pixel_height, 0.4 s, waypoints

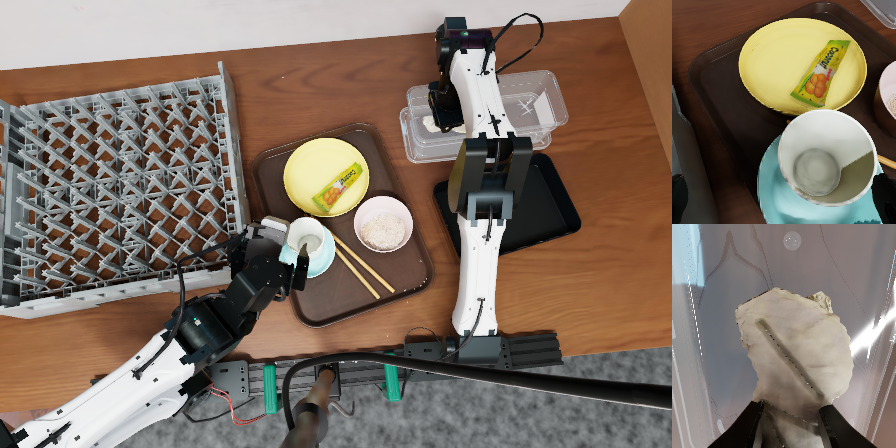R 227 857 494, 8 100 -1, 17 -2 -99, 22. L -109 759 199, 22 61 76, 96 0 -28, 91. Camera 906, -1 96 29, 100 1 0

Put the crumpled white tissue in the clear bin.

R446123050501503502517 L291242133500500500501
